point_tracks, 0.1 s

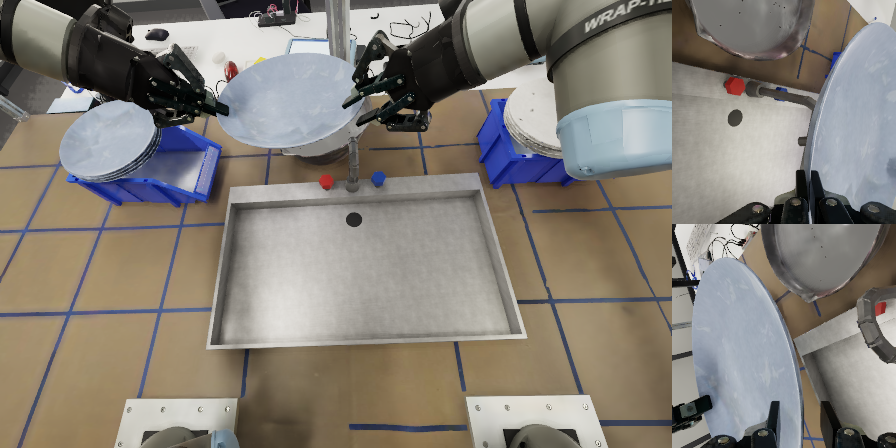R 32 -172 402, -67 8 74, 63 59 51, 31. L -186 -183 431, 79 16 59, 57 -53 -63, 5. Camera 687, -6 -41 -91
0: (431.8, 69.8, 0.314)
1: (347.1, 95.9, 0.389)
2: (367.1, 123.4, 0.415)
10: (127.2, 73.8, 0.360)
11: (222.8, 104.3, 0.423)
12: (218.1, 116.6, 0.438)

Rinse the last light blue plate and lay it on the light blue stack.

0: (443.1, 50.8, 0.292)
1: (351.1, 82.3, 0.368)
2: (372.0, 112.1, 0.394)
10: (116.2, 64.6, 0.350)
11: (215.3, 98.5, 0.414)
12: (211.7, 108.8, 0.427)
